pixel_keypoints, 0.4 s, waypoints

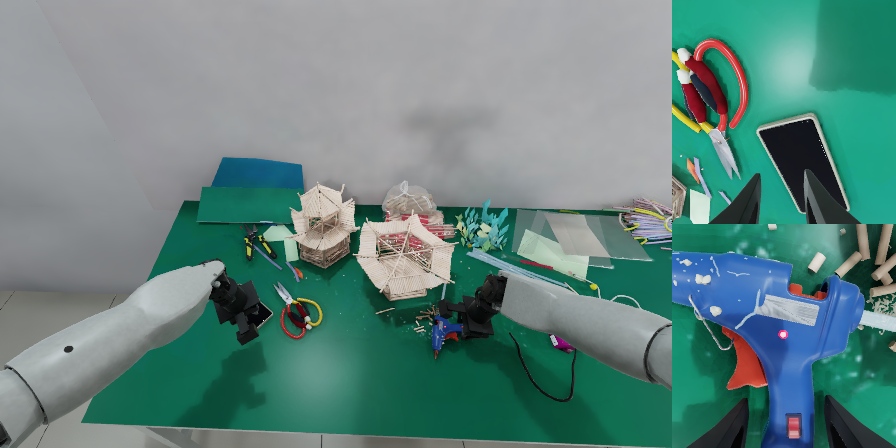R 360 298 940, -16 67 72, 10 -72 69, 48. L -222 234 862, 17 56 81, -87 47 -14, 27. Base. Camera 909, 0 -69 -73

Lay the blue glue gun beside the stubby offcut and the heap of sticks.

R647621484628673481623634489 L395607500406642499424626501
